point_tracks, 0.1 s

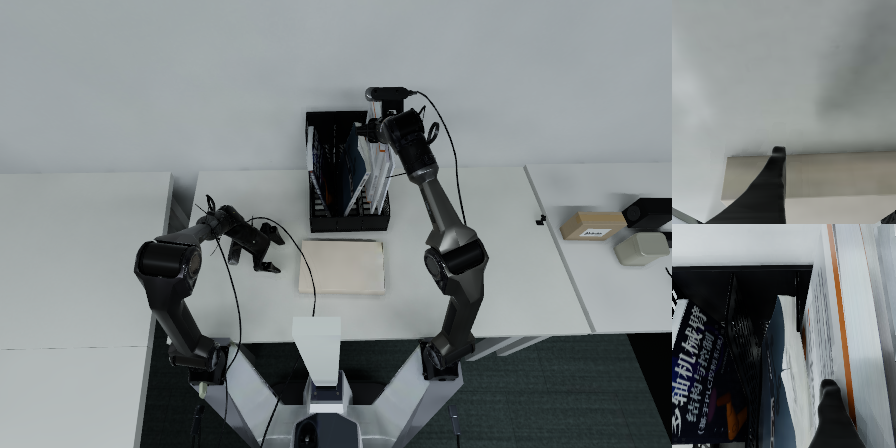R 114 -230 853, -5 -25 97, 100 -3 4, 34. L -171 95 1022, 48 50 72, 8 -84 53, 83. Camera 976, 1 -51 -86
0: (392.5, 129.5, 0.737)
1: (371.4, 130.5, 0.852)
2: (393.3, 130.0, 0.854)
10: (250.9, 237.0, 0.936)
11: (280.7, 241.1, 1.049)
12: (274.7, 272.3, 0.995)

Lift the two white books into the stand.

0: (393.6, 128.9, 0.753)
1: (380.4, 130.4, 0.869)
2: (388.3, 130.2, 0.869)
10: (250.9, 237.1, 0.936)
11: (280.7, 241.4, 1.049)
12: (274.8, 272.2, 0.995)
